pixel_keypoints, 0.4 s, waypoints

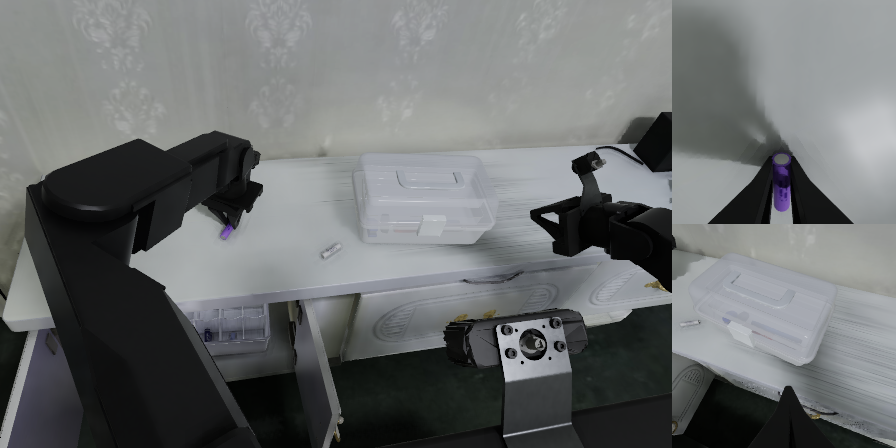R 319 -13 750, -49 -17 86, 85 -32 42, 0. L -197 -4 899, -12 66 74, 95 30 -12, 12. Base. Camera 1022, 12 -67 -73

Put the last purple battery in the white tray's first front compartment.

L387421459396495467385490464 B500500500
